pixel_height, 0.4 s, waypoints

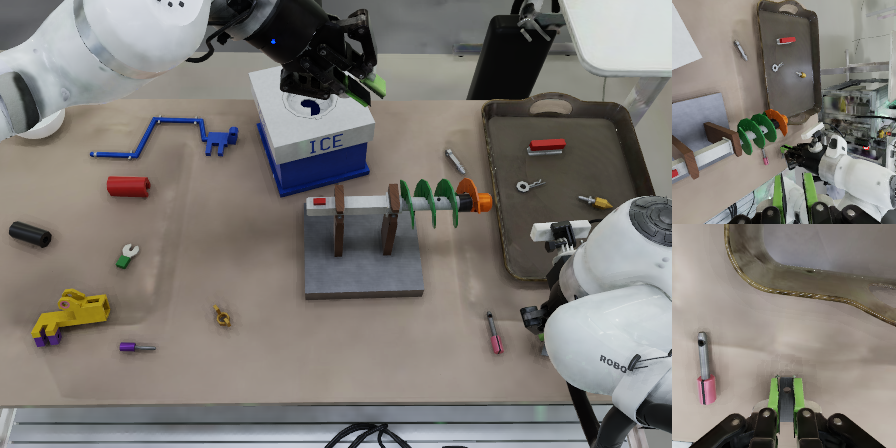R 339 829 303, 0 100 1, 99 0 13, 13. L 47 496 477, 70 71 1, 71 -70 0, 16. Camera 858, 1 86 51, 100 -2 0

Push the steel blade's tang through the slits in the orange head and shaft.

R555325058500500500488 L369090362500500500501
